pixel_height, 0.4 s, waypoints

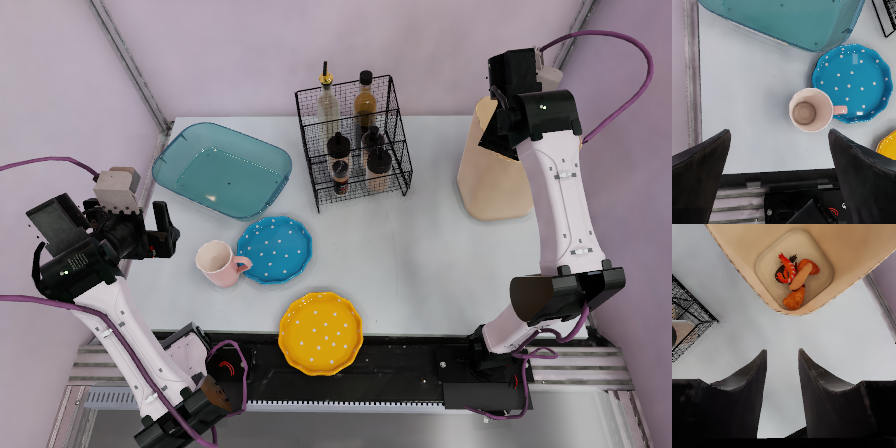R 298 610 538, 35 71 61, 85 2 -52, 26. L -373 654 387, 7 58 81, 100 -1 -9, 86. Camera 943, -3 86 52, 100 4 0

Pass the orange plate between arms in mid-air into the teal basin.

R447216244477480529499 L152231290500500500500
